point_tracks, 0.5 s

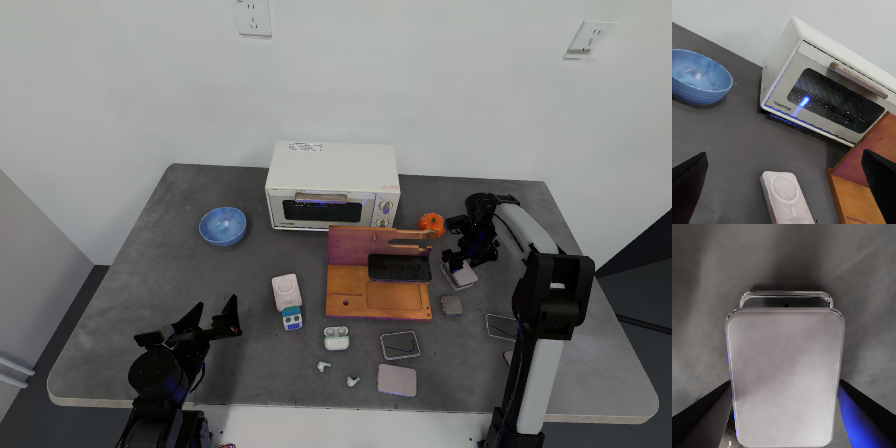R 345 121 904, -3 65 76, 95 -23 23, 59. L -243 162 669, 16 -64 75, 88 -25 -40, 88. Camera 812, 3 -64 -77
0: (477.8, 241.7, 0.813)
1: (449.6, 272.1, 0.895)
2: (474.3, 264.7, 0.913)
10: (186.7, 360.4, 0.579)
11: (236.3, 299.7, 0.647)
12: (197.1, 307.9, 0.690)

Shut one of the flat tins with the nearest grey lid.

0: (473.8, 246.8, 0.831)
1: (453.2, 274.0, 0.918)
2: (464.9, 270.4, 0.927)
10: (186.7, 360.3, 0.579)
11: (236.3, 299.7, 0.647)
12: (197.0, 307.9, 0.690)
